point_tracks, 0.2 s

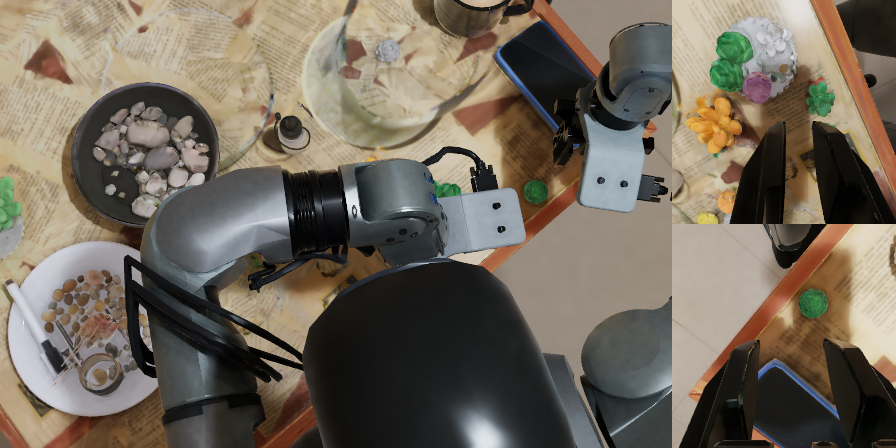R 240 -61 847, -5 40 92, -98 -17 2, 34. L 87 19 826, 19 11 97, 17 97 -14, 15. Camera 913, 0 -15 -99
0: (622.5, 97.5, 0.737)
1: (606.4, 166.6, 0.847)
2: (551.8, 157.2, 0.848)
10: (412.5, 231.1, 0.709)
11: (429.2, 261.6, 0.823)
12: (422.3, 226.1, 0.828)

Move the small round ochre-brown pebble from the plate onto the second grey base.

0: (622.4, 97.3, 0.737)
1: (606.6, 166.5, 0.846)
2: (551.4, 157.0, 0.848)
10: (407.0, 235.2, 0.698)
11: (425.5, 265.6, 0.812)
12: (418.7, 231.0, 0.818)
